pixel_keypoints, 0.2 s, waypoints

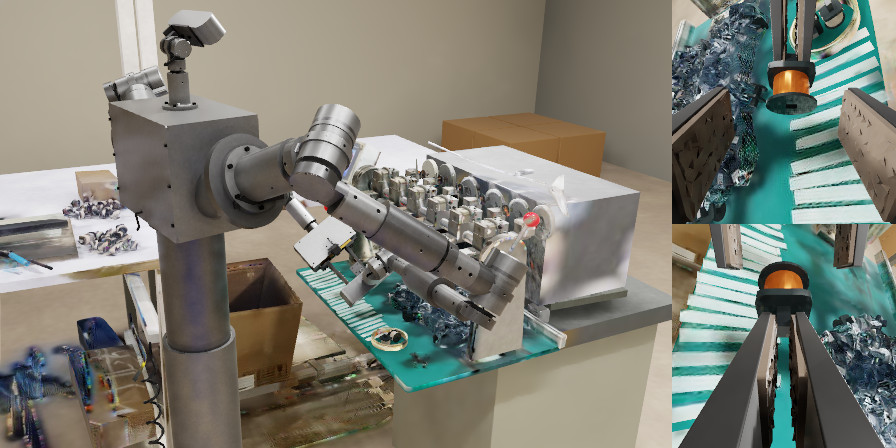R 76 160 1714, -4 22 97, 76 -62 17, 5. L 49 133 1754, 65 72 -24, -76 63 -17, 50. Camera 843, 0 -94 -34

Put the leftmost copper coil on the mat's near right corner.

R533583500527596500532589500 L486520501504583500526555501
